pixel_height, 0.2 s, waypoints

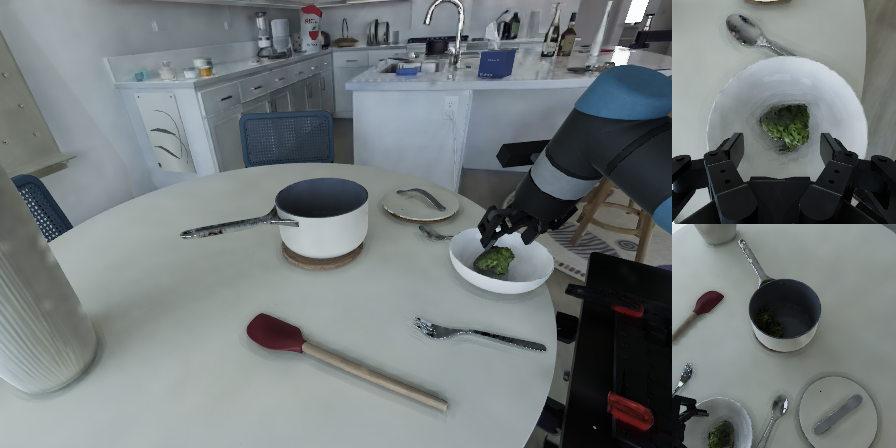R 287 330 489, -6 91 42, 99 0 16, 68. Camera 425, -2 50 86, 100 4 0

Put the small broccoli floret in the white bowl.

R518214151500500500501
